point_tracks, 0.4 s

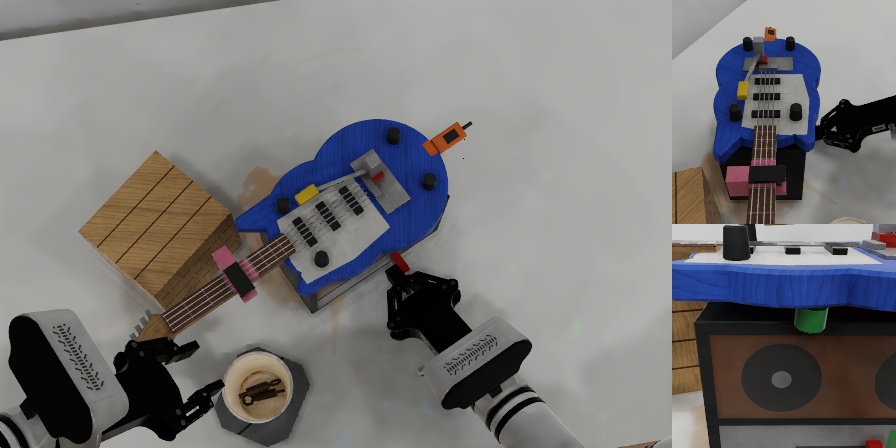R 66 57 1029, -51 -60 61, 83 -54 16, 0. L -128 134 845, 55 -15 82, 57 79 -24, 36. Camera 1037, 0 -29 -96
0: (459.6, 349.9, 0.955)
1: (388.0, 280.6, 1.028)
2: (402.8, 270.7, 1.031)
10: (94.5, 413.4, 0.747)
11: (211.7, 397.3, 0.839)
12: (179.1, 346.6, 0.852)

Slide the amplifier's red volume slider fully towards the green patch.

0: (463.7, 347.0, 0.956)
1: (391.8, 278.1, 1.029)
2: (406.6, 268.2, 1.032)
10: (94.5, 413.4, 0.747)
11: (211.5, 397.2, 0.839)
12: (179.0, 346.6, 0.852)
